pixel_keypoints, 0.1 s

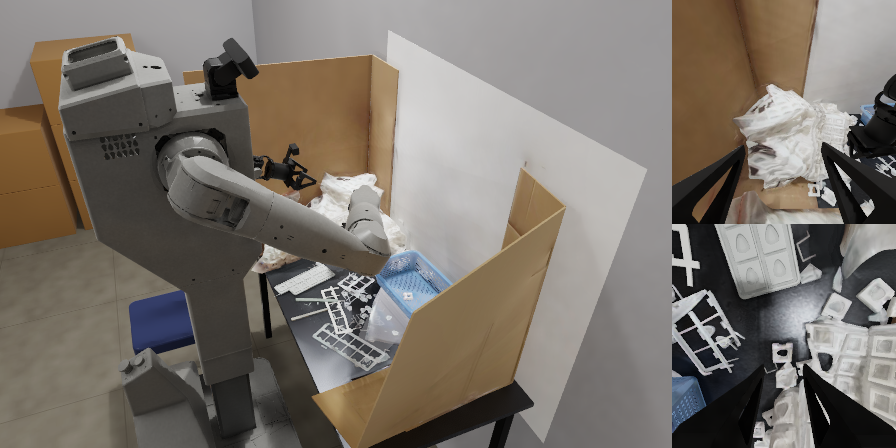R 54 97 1801, -18 85 50, -39 -53 76, 46. L -97 -169 1850, 86 10 50, 38 52 -76, 89. Camera 1138, 0 -83 -56

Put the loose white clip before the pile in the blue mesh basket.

R521505506518558503510540507 L442421500
